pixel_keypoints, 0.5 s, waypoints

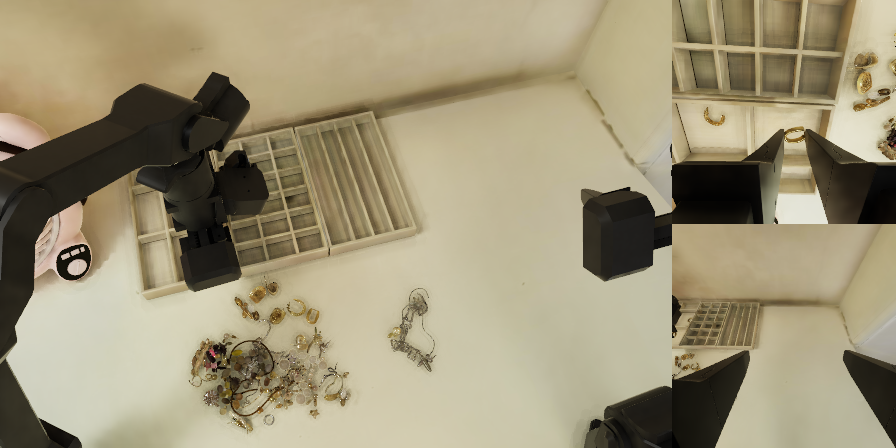R 264 -32 510, -21 -35 91, 96 -24 13, 86. L -166 24 756, -2 49 87, 31 83 -47, 18. Camera 721, 0 -48 -88

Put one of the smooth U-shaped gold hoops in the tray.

R888522499744465500850425499 L359469539378553536373521533
